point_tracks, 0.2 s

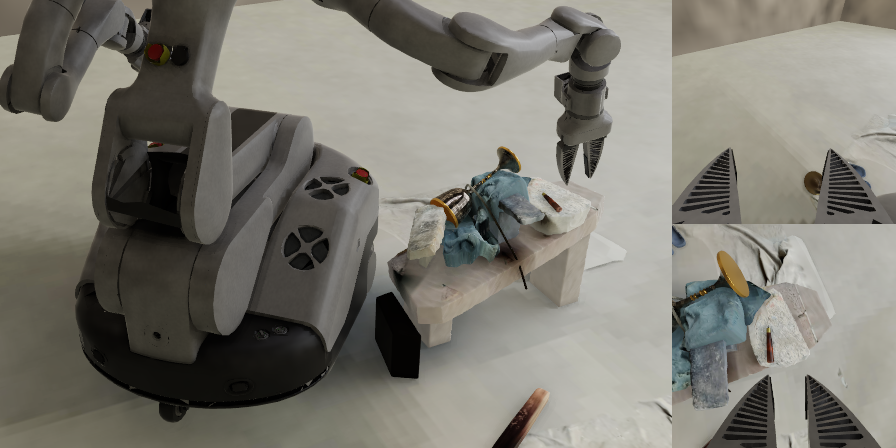R 502 -104 1740, 13 68 72, 95 -28 10, 43. L -379 -352 2024, 23 16 96, 95 16 -25, 118. Base. Camera 1199, 0 -86 -51
0: (581.8, 129.8, 1.654)
1: (563.2, 178.1, 1.737)
2: (591.0, 169.8, 1.743)
10: (158.1, 61.3, 1.909)
11: (205.6, 82.1, 2.006)
12: (153.7, 75.3, 2.041)
base: (0.000, 0.000, 0.000)

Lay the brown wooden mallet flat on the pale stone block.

0: (591.4, 130.8, 1.602)
1: (569.9, 176.9, 1.696)
2: (606.1, 166.3, 1.695)
10: (158.1, 61.2, 1.908)
11: (205.6, 82.0, 2.006)
12: (153.7, 75.2, 2.041)
